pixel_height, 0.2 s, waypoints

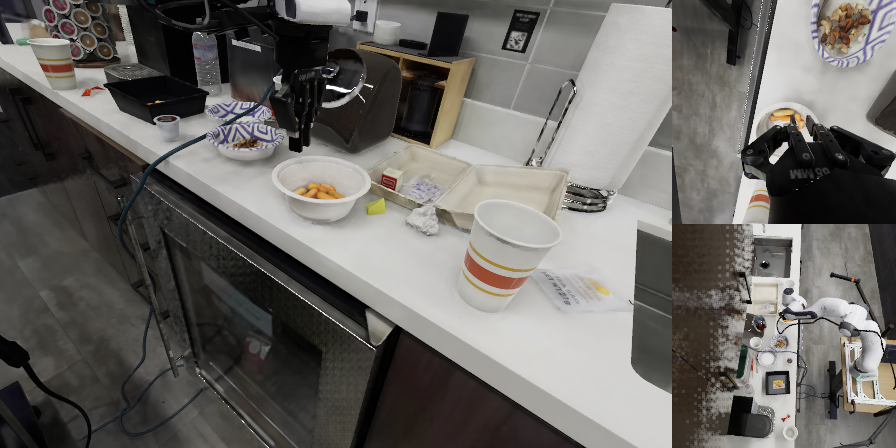R -38 209 516, 1 100 1, 39 -2 92, 25. Camera 304, 6 58 82, 100 -10 0

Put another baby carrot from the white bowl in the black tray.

R323160078499505502499
